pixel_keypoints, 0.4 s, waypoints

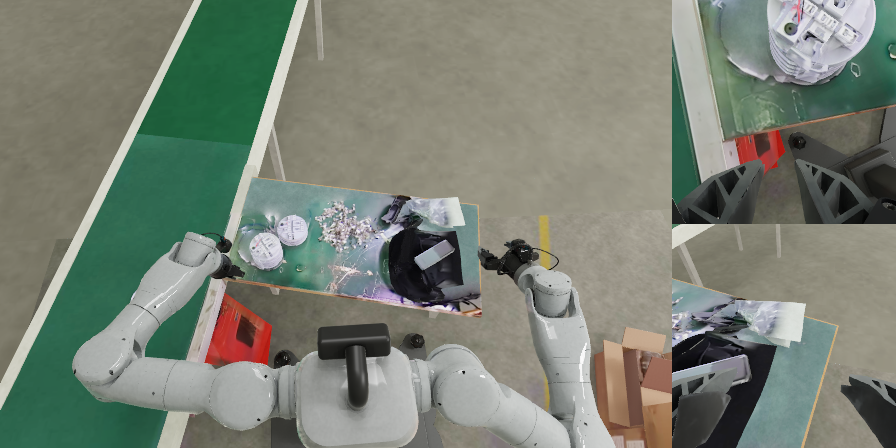R 460 69 1189, -18 -41 89, 98 -18 11, 79. L -323 151 1272, 13 29 95, 94 28 -22, 21. Camera 1299, -2 -49 -87

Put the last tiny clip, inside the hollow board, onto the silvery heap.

R681567500 L330600484354618481342608484
